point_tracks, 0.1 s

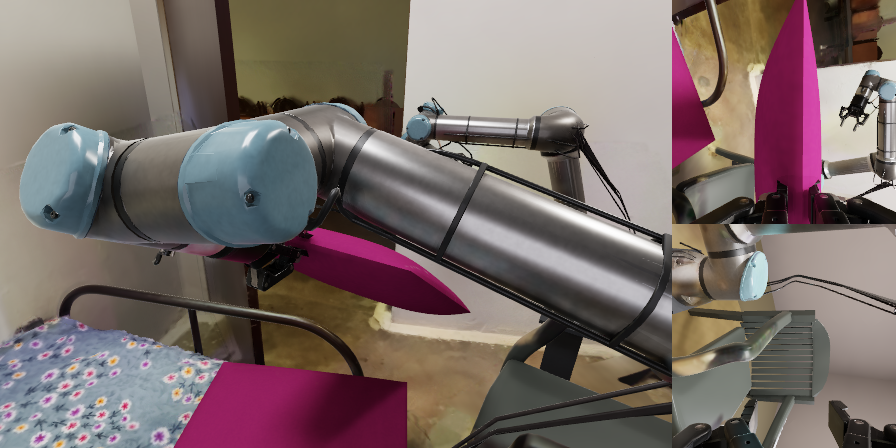R 423 -114 1208, 53 58 -62, 20 -79 -58, 61. L -41 28 532, 47 19 86, 27 -96 7, 17. Camera 770, 0 -92 -40
0: (445.2, 168.2, 1.282)
1: (467.2, 198.2, 1.232)
2: (477.8, 176.0, 1.185)
10: (248.0, 228.7, 0.428)
11: (309.8, 231.2, 0.533)
12: (302.4, 257.7, 0.531)

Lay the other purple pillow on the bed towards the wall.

0: (445.1, 168.2, 1.282)
1: (467.2, 198.2, 1.232)
2: (477.7, 176.0, 1.185)
10: (216.9, 257.2, 0.365)
11: (262.8, 255.0, 0.483)
12: (260.8, 271.1, 0.481)
